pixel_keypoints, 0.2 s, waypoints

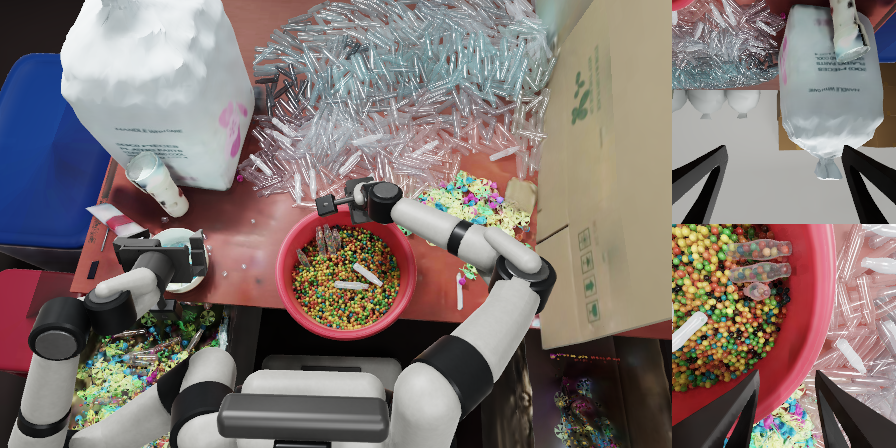R 54 -30 1123, -11 28 95, -22 -94 25, 44. L -278 20 792, 0 -51 86, -100 0 -1, 89. Camera 1182, -1 -38 -92

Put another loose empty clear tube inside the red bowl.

R534427513528472514519433512 L315581500307517500370518500
